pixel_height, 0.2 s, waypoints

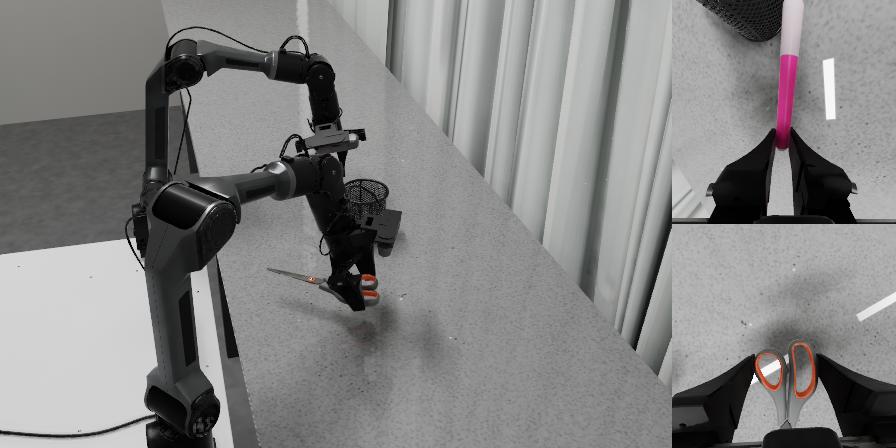R 42 746 951, 32 95 -7, -24 1 -97, 76. L 0 750 1349, 19 98 -4, -98 19 0, 15. Camera 808, 0 55 84, 100 0 0

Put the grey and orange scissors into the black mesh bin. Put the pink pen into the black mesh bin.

R363287061500500500459 L338166068501499496485
